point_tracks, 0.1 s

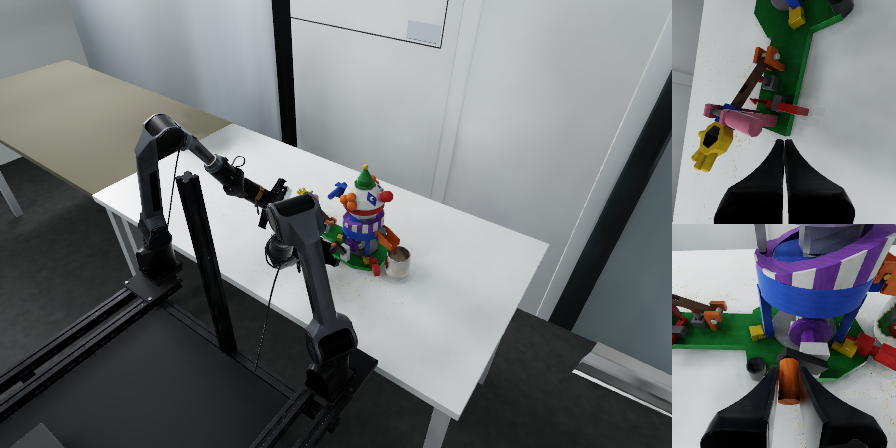R -15 69 1307, 58 -2 81, 74 43 -52, 15. L -148 -37 1423, 64 37 67, -36 92 -16, 0. Camera 948, 1 -77 -63
0: (304.4, 250.6, 1.210)
1: (326.4, 244.9, 1.317)
2: (335.3, 250.6, 1.298)
10: (260.7, 196.7, 1.343)
11: (288.1, 215.1, 1.422)
12: (290.5, 209.3, 1.425)

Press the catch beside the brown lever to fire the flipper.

0: (305.2, 250.4, 1.211)
1: (328.9, 246.1, 1.314)
2: (333.9, 249.2, 1.304)
10: (260.7, 196.8, 1.343)
11: (288.1, 215.2, 1.422)
12: (290.5, 209.4, 1.425)
